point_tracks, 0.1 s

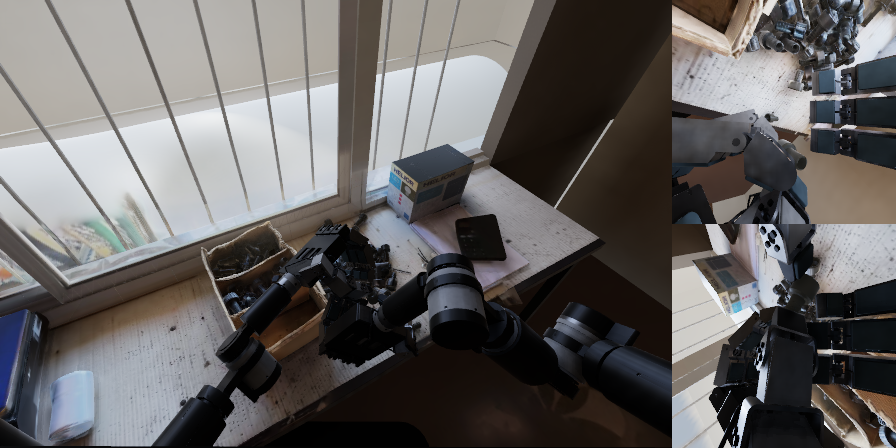R 78 168 711, 16 -62 76, 91 -20 -36, 12, tips -113 -69 128, -102 -102 121, -64 -102 118, -43 -121 112. L 68 132 702, 62 74 26, 15 -43 89, 36, tips -113 67 130, -104 107 130, -80 126 130, -57 145 123. Base. Camera 779, 0 -71 -71
0: (366.0, 349.6, 0.620)
1: (364.3, 300.5, 0.717)
2: (377.9, 298.9, 0.706)
3: (-0.113, -0.069, 0.128)
4: (-0.102, -0.102, 0.121)
5: (-0.064, -0.102, 0.118)
6: (-0.043, -0.121, 0.112)
10: (333.4, 244.3, 0.671)
11: (367.9, 276.7, 0.727)
12: (366.4, 291.9, 0.677)
13: (-0.113, 0.067, 0.130)
14: (-0.104, 0.107, 0.130)
15: (-0.080, 0.126, 0.130)
16: (-0.057, 0.145, 0.123)
base: (0.000, 0.000, 0.000)

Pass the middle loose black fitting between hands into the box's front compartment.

0: (366.1, 349.6, 0.620)
1: (364.6, 300.4, 0.717)
2: (377.6, 298.9, 0.706)
4: (-0.102, -0.102, 0.122)
6: (-0.043, -0.122, 0.112)
10: (333.9, 244.8, 0.672)
11: (368.3, 277.4, 0.727)
12: (366.9, 292.3, 0.678)
14: (-0.103, 0.106, 0.130)
base: (0.000, 0.000, 0.001)
